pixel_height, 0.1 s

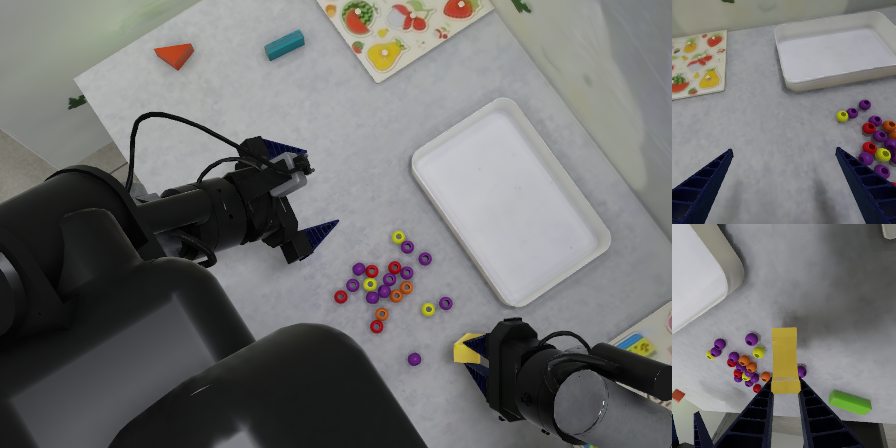R 178 1038 15, -31 91 27, 4 30 -95, 24. L -26 1018 236, 73 59 36, 42 4 -91, 103. Camera 1114, 0 98 18, 100 0 0

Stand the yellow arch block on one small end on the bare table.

R468345079491520525486
